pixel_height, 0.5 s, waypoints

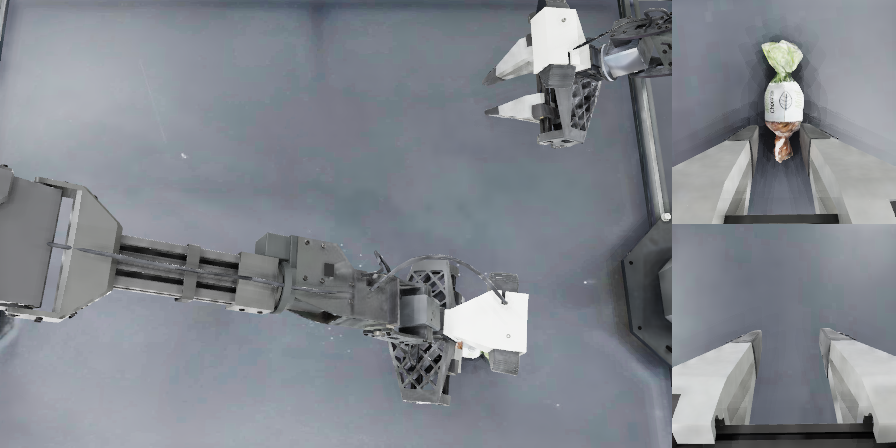R 202 734 374, -68 73 9, -4 -16 99, 32. L 147 796 86, 49 87 -9, -12 -3 -99, 23. Camera 810, 2 96 28, 100 -2 0

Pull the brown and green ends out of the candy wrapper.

R492096075500501500499 L449345014500501501486
